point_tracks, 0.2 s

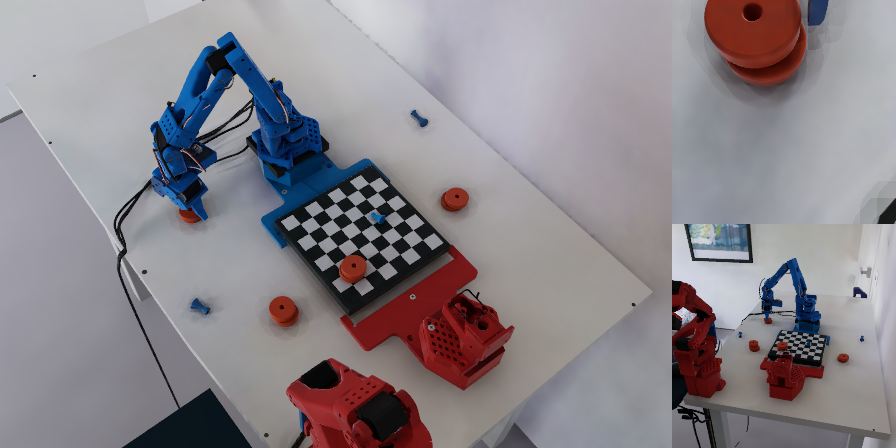R -228 -30 1111, 3 58 81, -78 -49 38, 45. Camera 931, 1 -57 -82
0: (169.9, 152.0, 1.014)
1: (201.8, 214.5, 1.099)
2: (171.7, 193.9, 1.124)

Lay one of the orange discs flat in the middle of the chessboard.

0: (170.7, 155.3, 1.020)
1: (202.3, 217.0, 1.105)
2: (172.8, 196.8, 1.129)
